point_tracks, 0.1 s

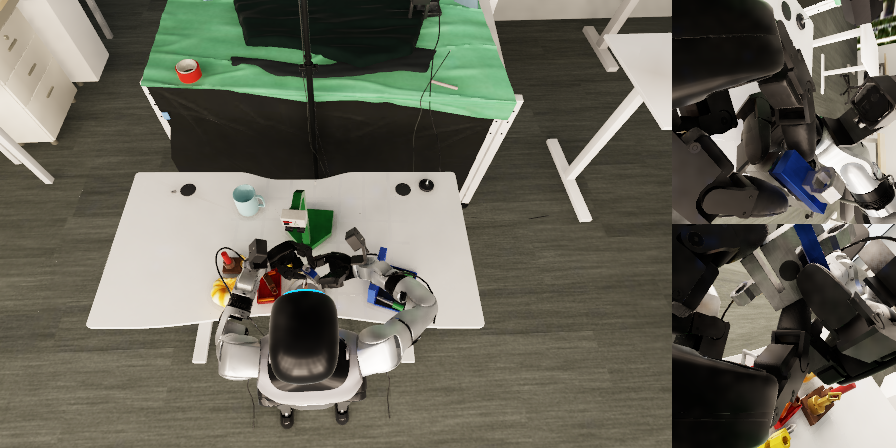R -57 137 1016, -71 38 -59, -70 -37 61, 42, tips 2 56 132, -1 109 128, -44 44 62. L -72 125 1007, 78 58 -24, -63 73 -28, 26, tips 16 -65 129, 16 -95 132, -33 -36 59. Camera 1157, 0 -50 -86
0: (346.0, 256.3, 1.087)
1: (322.5, 281.0, 0.997)
2: (306.8, 270.4, 1.035)
3: (0.002, 0.056, 0.132)
4: (-0.001, 0.109, 0.128)
5: (-0.044, 0.044, 0.062)
10: (274.7, 244.4, 1.036)
11: (302.8, 278.1, 1.000)
12: (314.0, 264.9, 1.013)
13: (0.016, -0.065, 0.129)
14: (0.016, -0.095, 0.132)
15: (-0.033, -0.036, 0.059)

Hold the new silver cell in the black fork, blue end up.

0: (346.0, 256.2, 1.087)
1: (317.1, 277.2, 1.010)
2: (312.0, 273.8, 1.022)
10: (274.6, 244.4, 1.035)
11: (305.9, 274.3, 1.004)
12: (310.9, 268.6, 1.009)
13: (0.017, -0.070, 0.128)
14: (0.017, -0.090, 0.131)
